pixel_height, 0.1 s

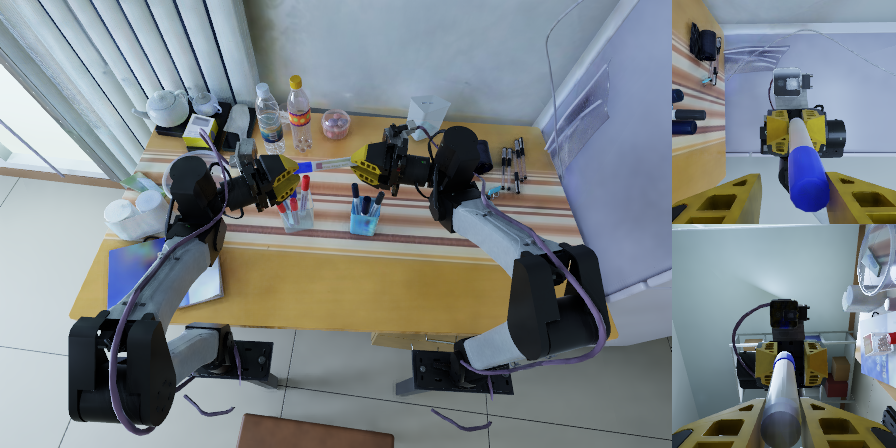R 46 541 422, -99 0 17, 0 100 -1, 16. L -75 548 401, 91 1 42, 0 -100 2, 31. Camera 826, 1 88 47, 100 -1 0

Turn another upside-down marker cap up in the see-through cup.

R356162287501500500495 L293170283502500500499
